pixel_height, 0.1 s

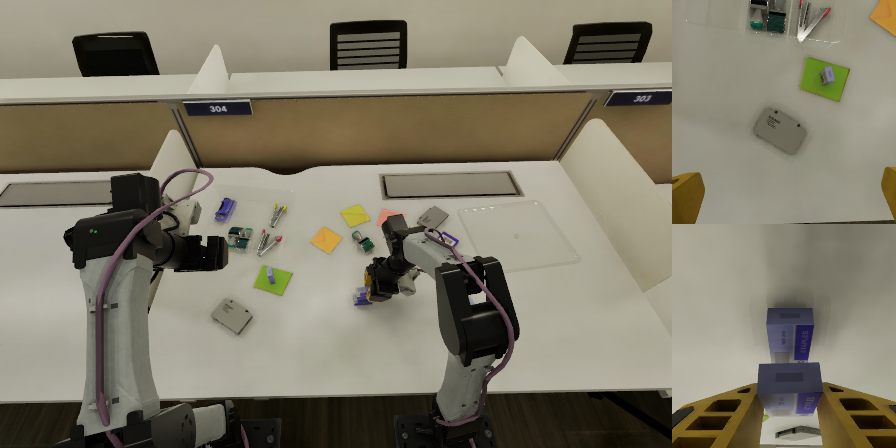R 77 799 410, -44 90 -3, 9 1 -100, 27. L -286 544 354, 2 89 45, 100 -3 2, 91. Camera 858, -1 78 62, 100 2 0

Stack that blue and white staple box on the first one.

R367291056498501508473 L195257314500500500501
